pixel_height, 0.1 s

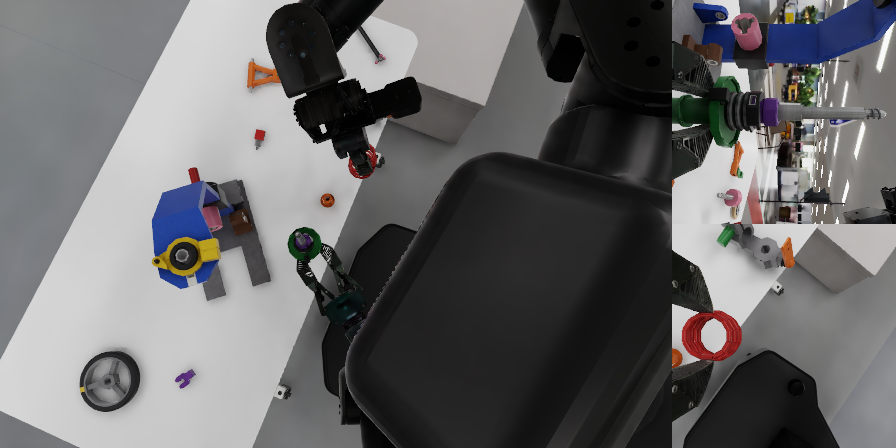R 54 793 286, 25 97 6, 25 0 -97, 45. L -59 846 102, -55 -1 84, 84 -2 55, 26. Camera 958, 0 98 18, 100 0 0

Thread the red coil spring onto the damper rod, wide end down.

R374157210500517500455 L307248112500500500474
